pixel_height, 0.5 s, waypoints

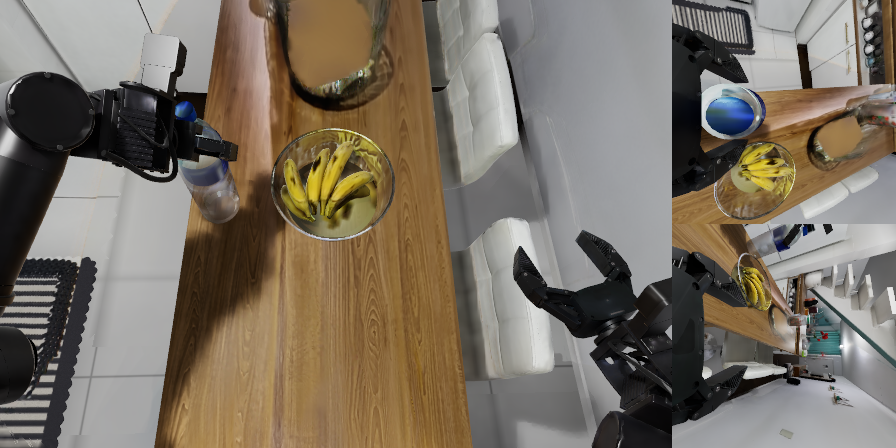R 352 617 255, -25 29 92, 97 1 26, 103. L -207 656 421, 7 90 44, 99 -1 -14, 101. Camera 859, 4 92 40, 100 -4 0

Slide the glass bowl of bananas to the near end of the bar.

L203150205501500500502
